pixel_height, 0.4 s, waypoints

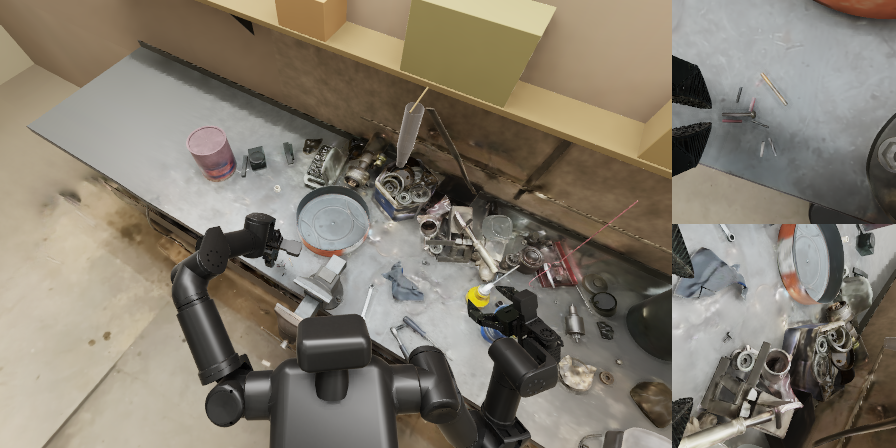R 425 1019 334, -30 58 76, 92 -5 40, 95. L -267 1270 543, -5 100 1, -28 0 -96, 14. Camera 1302, -1 87 49, 100 1 0

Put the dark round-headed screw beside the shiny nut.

L274263012500500500496
